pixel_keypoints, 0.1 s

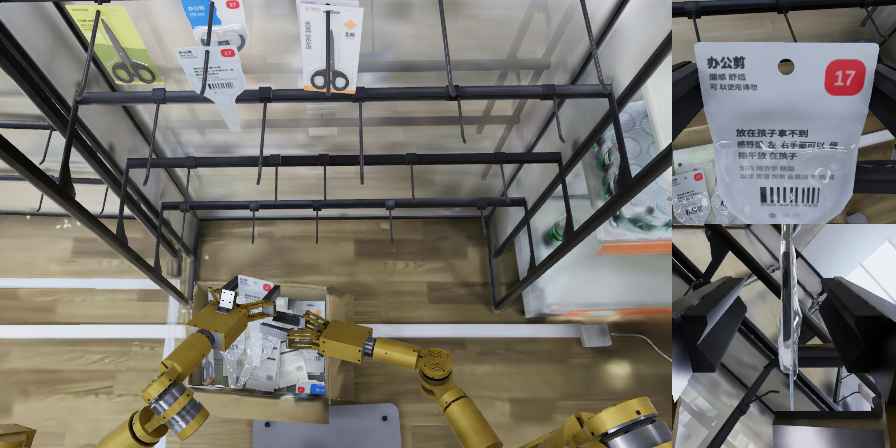R -145 219 1317, -94 -18 29, -34 34 -88, 44. L -171 133 1301, 33 -36 87, 94 17 -29, 83. Camera 1909, -1 -35 -94

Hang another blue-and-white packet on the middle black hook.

R485665500443635502428658498 L384619483429577482391563477
